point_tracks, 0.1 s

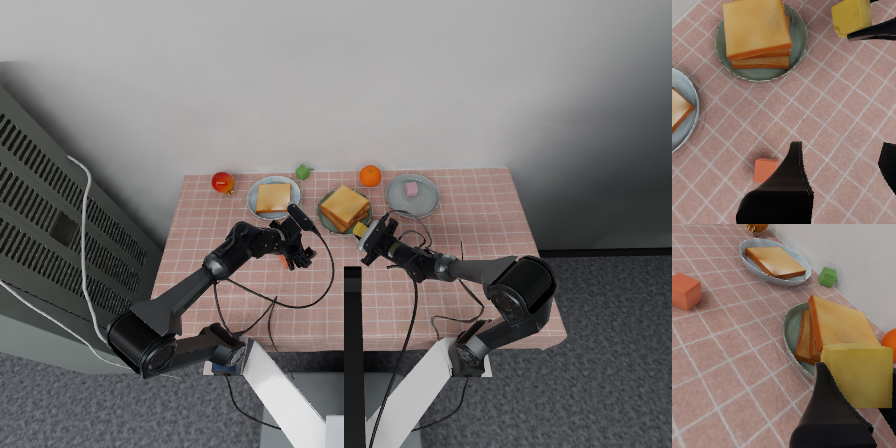R 79 25 986, -56 -34 76, 58 -81 6, 32. L -80 55 904, 42 12 90, 61 69 -38, 59. Camera 976, -2 -52 -85
0: (393.3, 249.8, 0.895)
1: (358.9, 240.5, 0.985)
2: (369.5, 225.5, 0.988)
10: (278.4, 242.2, 0.796)
11: (314.1, 256.8, 0.889)
12: (296.2, 234.6, 0.919)

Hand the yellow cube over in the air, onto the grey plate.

0: (393.5, 235.9, 0.913)
1: (363.7, 229.5, 1.012)
2: (374.0, 217.8, 1.018)
10: (274.4, 244.0, 0.789)
11: (309.2, 253.9, 0.889)
12: (291.0, 230.0, 0.910)
